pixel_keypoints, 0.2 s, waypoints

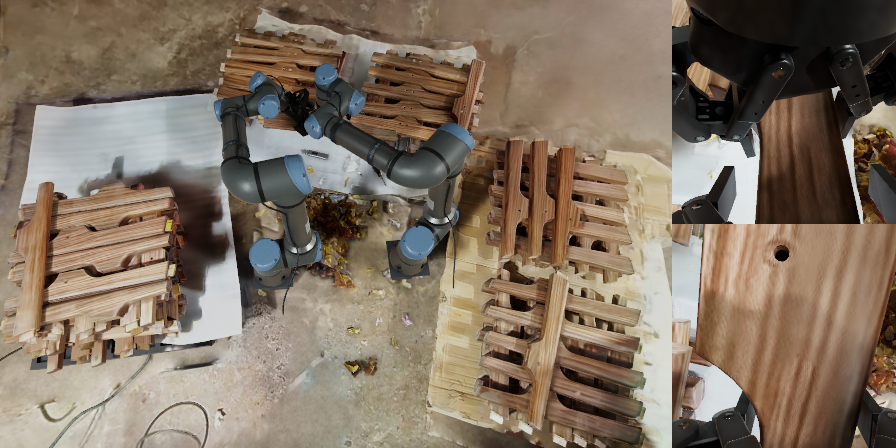R -38 -393 1576, -1 36 93, 3 93 -36, 65. L -74 -397 1571, 69 37 62, -16 92 -36, 87. Camera 1612, 0 -36 -93

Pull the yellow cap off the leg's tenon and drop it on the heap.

R490329499491350495491363504 L456327492476369491481334494
